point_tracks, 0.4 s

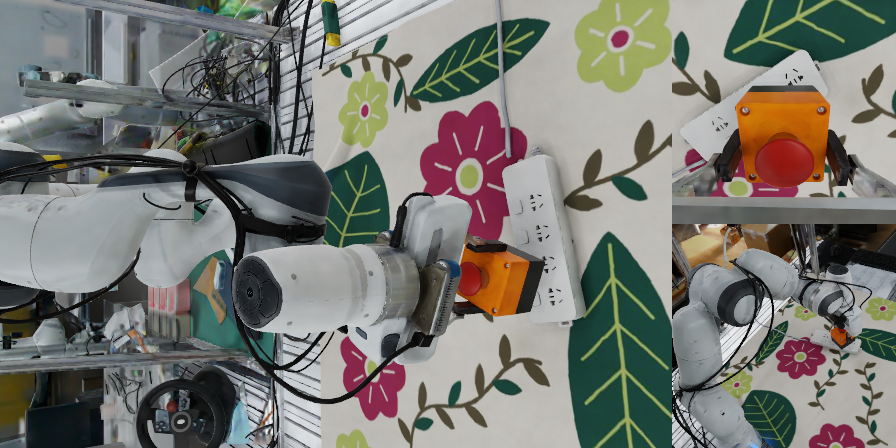R 192 66 720, 83 0 56, -19 95 27, 72. Camera 673, -83 0 -56
0: (417.0, 281.6, 0.653)
1: (497.9, 242.5, 0.707)
2: (479.2, 309.6, 0.732)

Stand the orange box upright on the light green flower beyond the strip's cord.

0: (438.5, 232.8, 0.630)
1: (515.1, 199.7, 0.691)
2: (504.6, 264.1, 0.704)
